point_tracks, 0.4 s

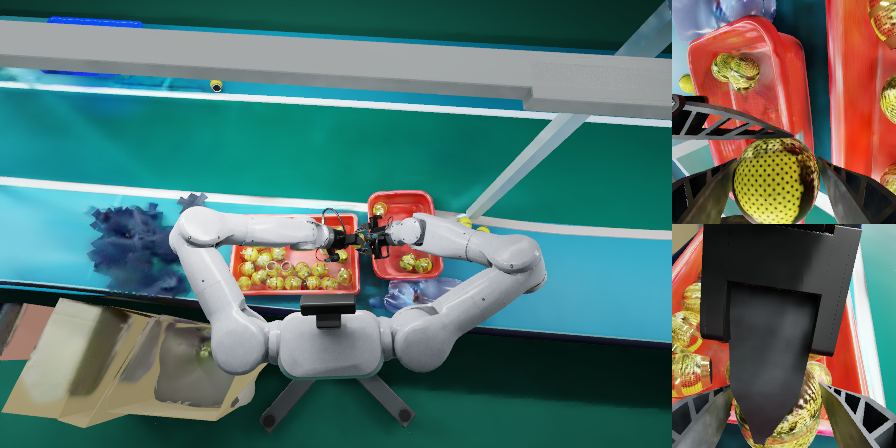R 73 60 1200, -70 15 70, -10 -99 10, 54. L 73 60 1202, 70 13 70, -71 13 69, 54. Camera 1310, -1 -34 -94
0: (383.9, 236.9, 1.116)
1: (357.9, 251.5, 1.196)
2: (355.5, 230.6, 1.204)
10: (332.6, 237.7, 1.117)
11: (348.9, 242.0, 1.227)
12: (364.8, 240.1, 1.176)

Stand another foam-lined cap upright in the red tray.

0: (391.3, 236.0, 1.114)
1: (365.1, 252.6, 1.194)
2: (362.2, 228.1, 1.203)
10: (328.7, 237.6, 1.118)
11: (348.1, 241.6, 1.219)
12: (357.8, 240.4, 1.188)
